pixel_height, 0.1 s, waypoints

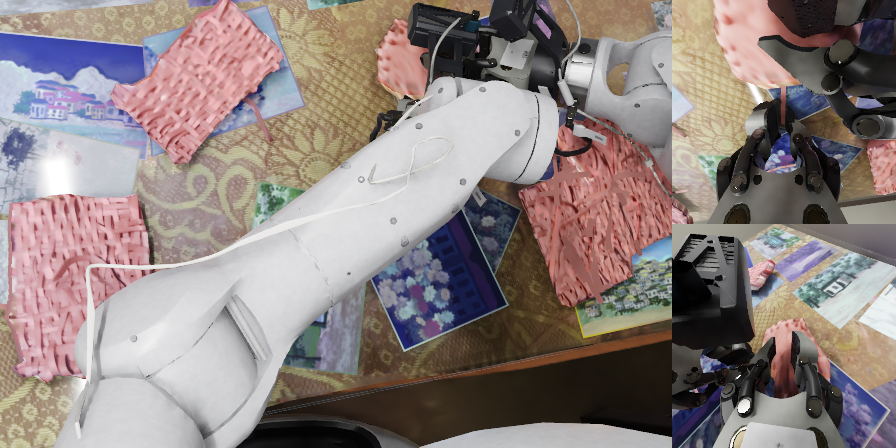R 258 822 387, -88 39 27, 36 20 91, 21. L 249 854 307, 3 94 33, 99 1 -12, 4. Camera 865, 18 96 22, 98 -18 0

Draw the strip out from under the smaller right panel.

R431060033499500498501 L414139014499501500497
